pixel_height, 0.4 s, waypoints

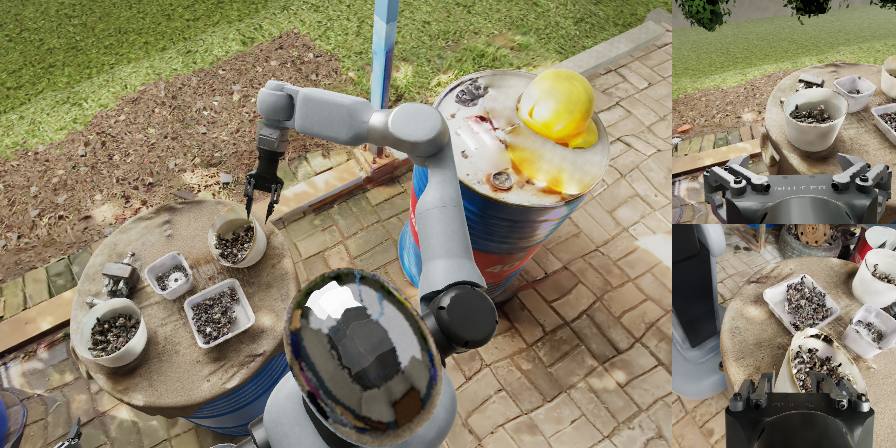R -199 966 575, -24 77 -59, -97 -16 19, 42. L -543 924 93, -20 59 78, 97 1 25, 102. Camera 1117, 0 87 50, 100 0 0

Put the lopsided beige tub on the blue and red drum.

R252251079501499500499
